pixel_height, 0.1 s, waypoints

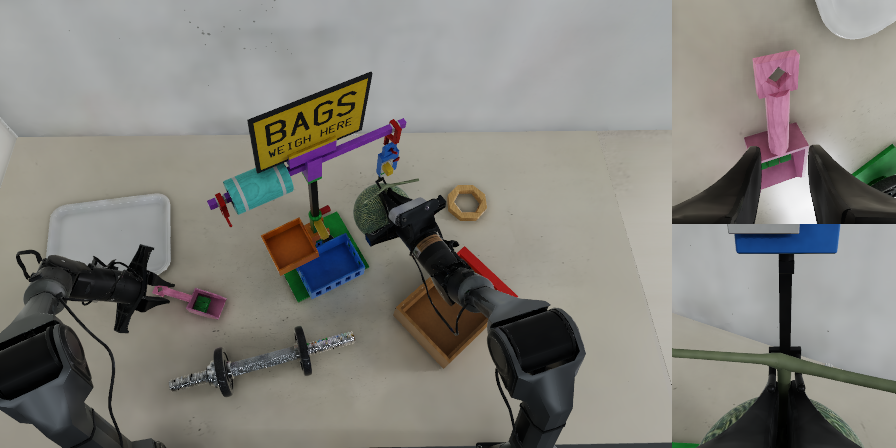R 98 878 480, -48 20 86, 87 -1 49, 5. L -340 983 319, 52 84 17, 27 -35 90, 27. Camera 1046, 0 90 43, 100 0 0

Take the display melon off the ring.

R384194164500499500495 L163292064500500502501
